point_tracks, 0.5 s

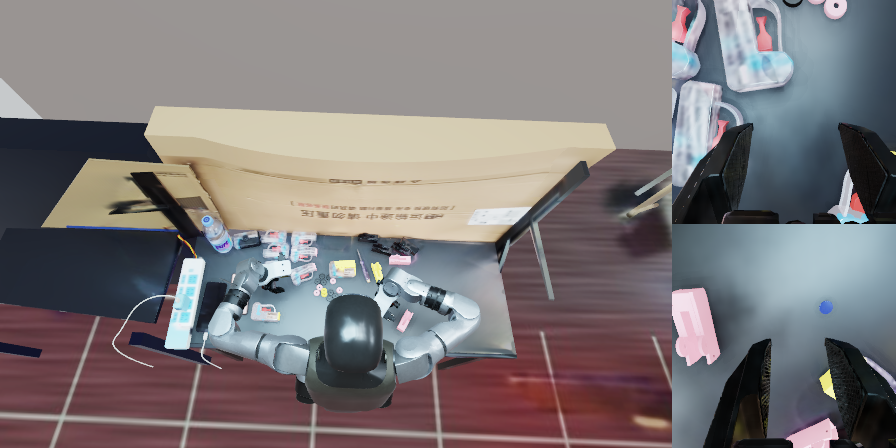R 148 245 1075, -11 53 84, -81 -54 23, 32. L -176 192 1120, 41 36 84, 20 86 -47, 53. Camera 1152, 1 -46 -89
0: (392.6, 287.8, 0.974)
1: (390.1, 306.9, 1.069)
2: (376.2, 297.2, 1.081)
10: (260.4, 273.7, 1.020)
11: (283.8, 293.0, 1.103)
12: (280.9, 272.1, 1.137)

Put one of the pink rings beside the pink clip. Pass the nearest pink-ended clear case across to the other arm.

0: (384.6, 282.5, 0.981)
1: (382.2, 303.0, 1.074)
2: (369.0, 293.2, 1.087)
10: (264.6, 270.4, 1.023)
11: (287.3, 289.2, 1.108)
12: (283.7, 268.7, 1.141)
